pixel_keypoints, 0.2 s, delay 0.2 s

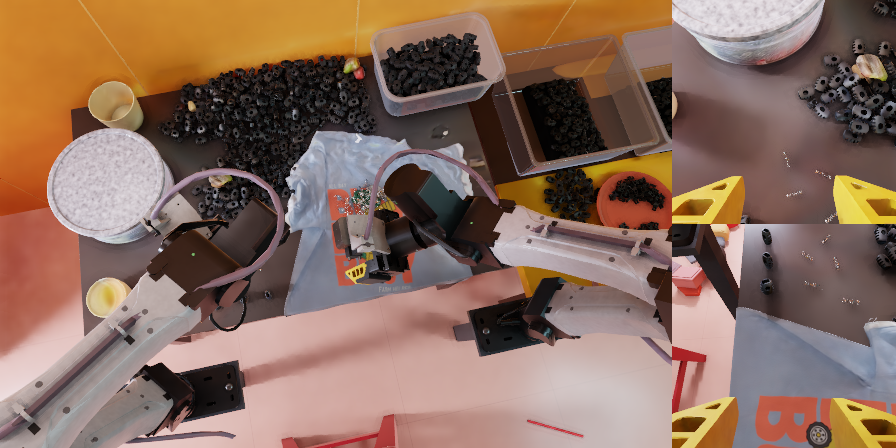R 24 53 748, -75 33 57, -17 -93 32, 46. L -211 31 701, -44 -19 88, 72 -66 22, 44. Camera 834, 0 -27 -96

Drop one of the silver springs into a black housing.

R613494471549555480543492479 L412572576391526552372564556
